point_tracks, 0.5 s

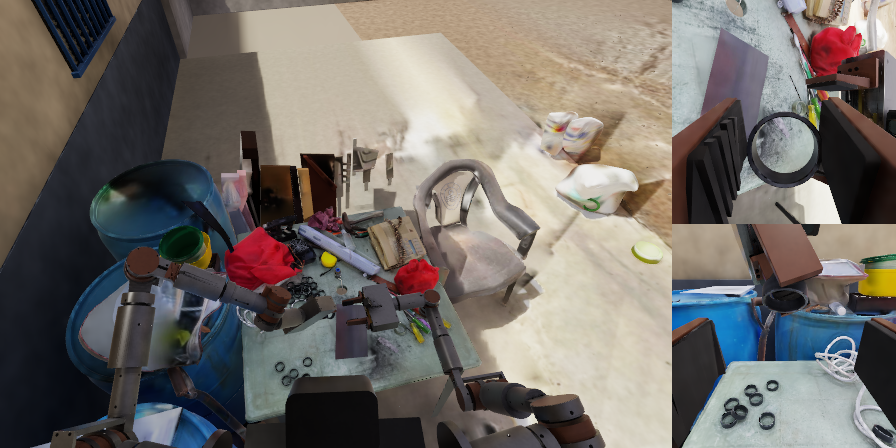R 40 283 1123, -98 14 -15, -20 -71 67, 63. L -27 275 1099, 52 13 85, 74 -56 -37, 32. Camera 1256, -2 -68 -73
0: (384.4, 306.0, 1.141)
1: (351.5, 324.1, 1.096)
2: (345.7, 301.3, 1.151)
10: (304.8, 315.4, 0.997)
11: (333.5, 307.9, 1.089)
12: (321.4, 315.6, 1.108)

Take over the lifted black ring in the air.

0: (372.5, 308.5, 1.129)
1: (338.3, 325.3, 1.087)
2: (333.8, 305.1, 1.135)
10: (304.7, 315.5, 0.997)
11: (332.2, 308.7, 1.091)
12: (322.6, 314.8, 1.106)
